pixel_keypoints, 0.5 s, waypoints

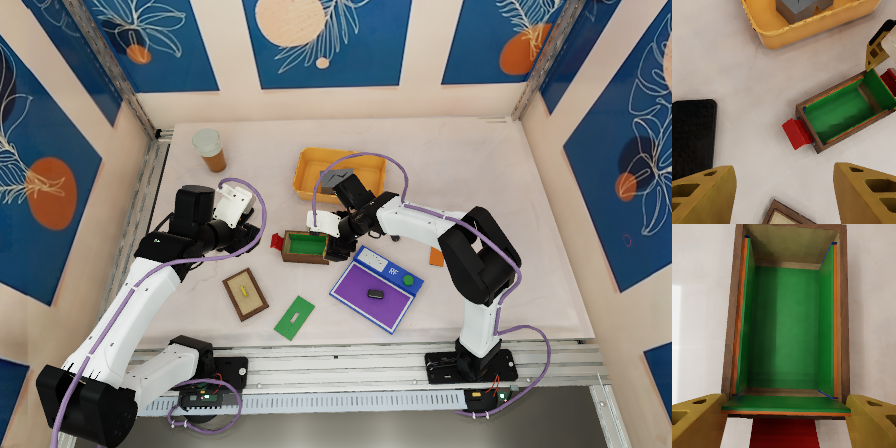R -19 45 1010, -54 34 77, 6 -89 44, 59. L -199 6 883, 38 -16 91, 86 44 -28, 51. Camera 961, -2 -51 -86

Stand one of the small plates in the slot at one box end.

R520500507492545504494510503 L375519500425516499397493501
